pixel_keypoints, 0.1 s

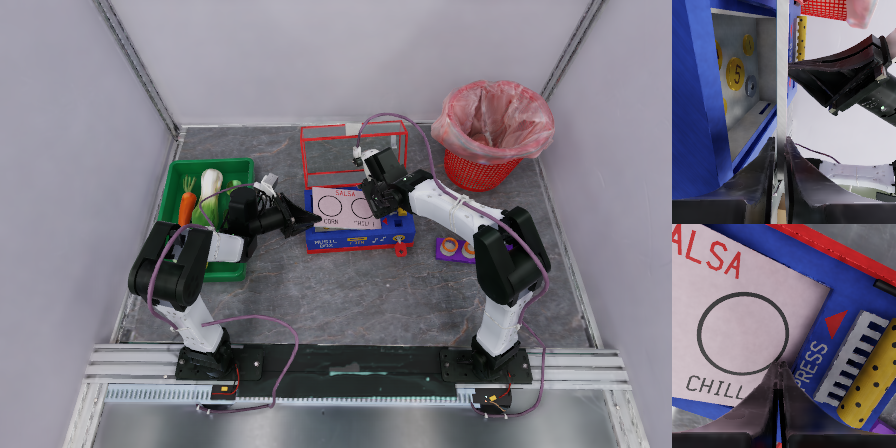R 103 -37 1003, -23 0 97, 88 -42 21, 0. L -50 -15 972, 86 -30 41, 23 -49 -84, 6. Camera 949, -3 -49 -87

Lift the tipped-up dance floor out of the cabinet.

R557468480536475482543470482 L435513501480487504478493498
